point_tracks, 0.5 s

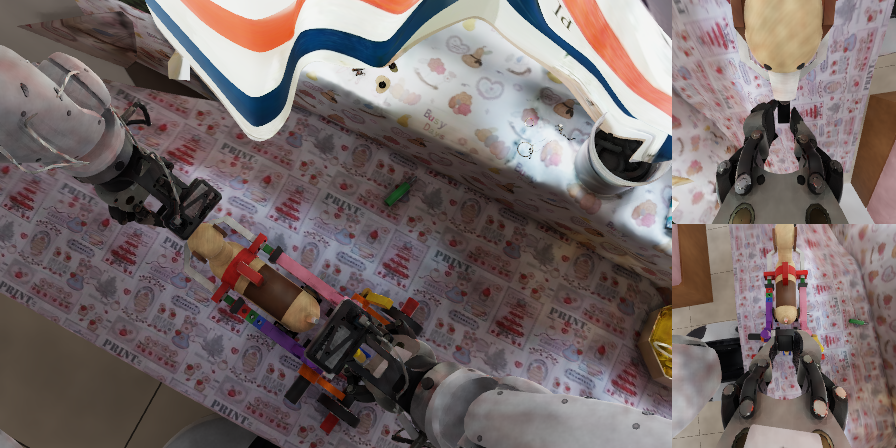R 12 131 834, -60 -26 76, 59 -78 20, 22. L -223 -15 959, 26 40 88, -60 78 -18, 16. Camera 1030, 0 -23 -97
0: (418.4, 383.9, 0.743)
1: (335.6, 354.2, 0.830)
2: (357.1, 324.4, 0.839)
10: (116.3, 169.3, 0.854)
11: (155.8, 223.3, 0.956)
12: (173.3, 201.9, 0.963)

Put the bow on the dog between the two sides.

0: (418.3, 383.8, 0.743)
1: (341.2, 346.4, 0.832)
2: (351.6, 332.0, 0.836)
10: (118.0, 170.9, 0.855)
11: (161.0, 219.9, 0.958)
12: (170.8, 207.9, 0.962)
